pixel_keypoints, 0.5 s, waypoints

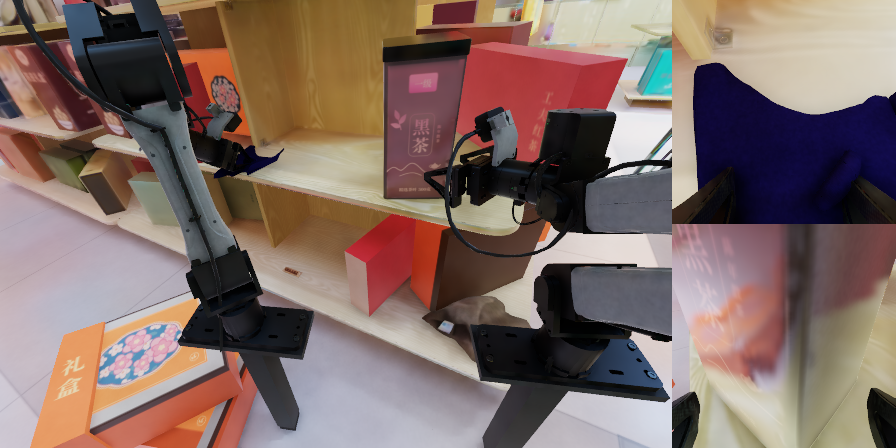R 204 -101 529, -57 -30 77, 80 -41 43, 98. L -246 -165 760, 50 8 86, 81 29 -50, 60. Camera 319, -9 -80 -59

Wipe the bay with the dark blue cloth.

R682436500591433500633401500 L385399451437427458412418463
